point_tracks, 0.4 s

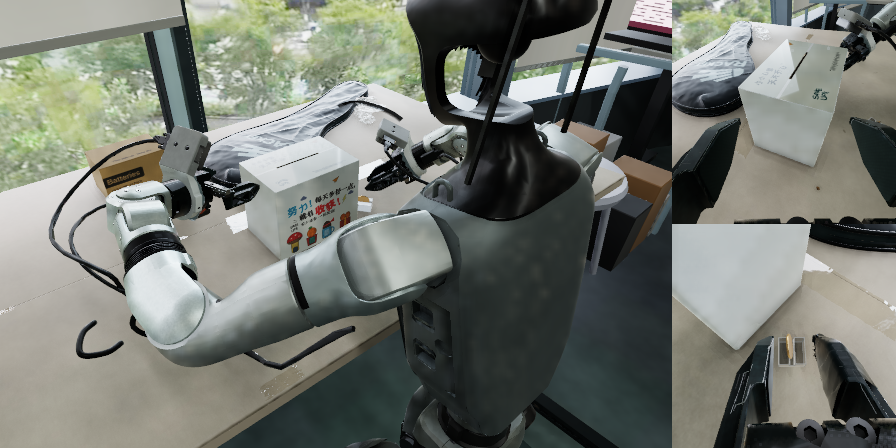R 69 -81 896, -79 39 48, 20 -58 79, 29. L -155 -64 688, 49 -29 82, 86 30 -41, 81. Camera 537, 0 -80 -60
0: (426.2, 153.9, 0.839)
1: (369.7, 188.8, 0.877)
2: (373.2, 176.0, 0.916)
10: (167.6, 200.7, 0.589)
11: (258.4, 189.7, 0.667)
12: (206.0, 172.1, 0.708)

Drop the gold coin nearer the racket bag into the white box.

0: (424.9, 157.5, 0.841)
1: (369.0, 190.3, 0.885)
2: (372.0, 180.1, 0.915)
10: (167.6, 201.0, 0.589)
11: (258.5, 189.6, 0.667)
12: (205.9, 172.1, 0.708)
